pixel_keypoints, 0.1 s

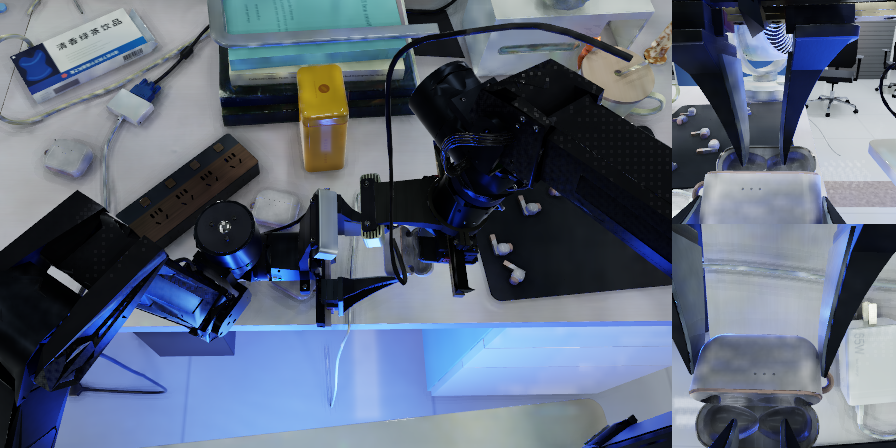R 101 24 635, -20 45 87, -2 -89 46, 21. L 61 35 652, 100 -2 -1, 1 90 -44, 59. Camera 688, 3 -44 -90

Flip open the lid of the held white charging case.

R649436471605553471601487482 L449549502553568517551522491
